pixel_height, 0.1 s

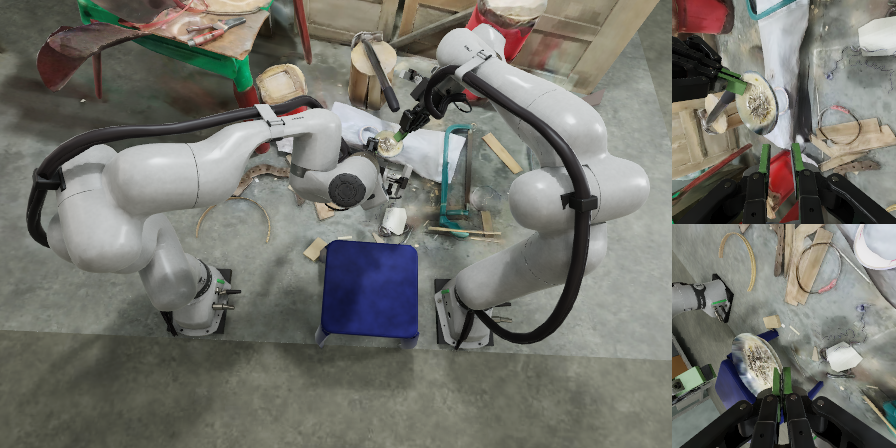R 199 960 627, -57 73 -39, 61 69 40, 5. L 110 923 534, 23 74 64, -23 68 -70, 25. Camera 1274, 2 94 35, 100 -2 0

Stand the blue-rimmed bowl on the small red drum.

R393132315501503501495 L372155354502496501500
